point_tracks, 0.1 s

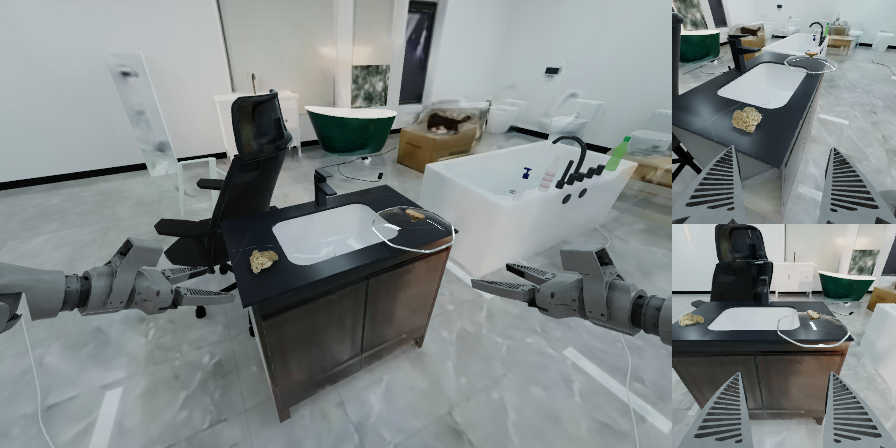R 369 120 632, -40 -5 91, 89 -24 38, 109. L -283 141 640, 55 13 83, 75 36 -56, 119. Base. Camera 592, 0 -84 -54
0: (552.4, 289.7, 0.522)
1: (474.7, 284.7, 0.607)
2: (512.2, 267.3, 0.656)
10: (161.2, 286.8, 0.541)
11: (231.9, 299.1, 0.601)
12: (202.1, 270.5, 0.678)
base: (0.000, 0.000, 0.000)

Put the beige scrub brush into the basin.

0: (552.4, 289.7, 0.522)
1: (474.8, 284.7, 0.608)
2: (512.2, 267.3, 0.656)
base: (0.007, -0.007, 0.012)
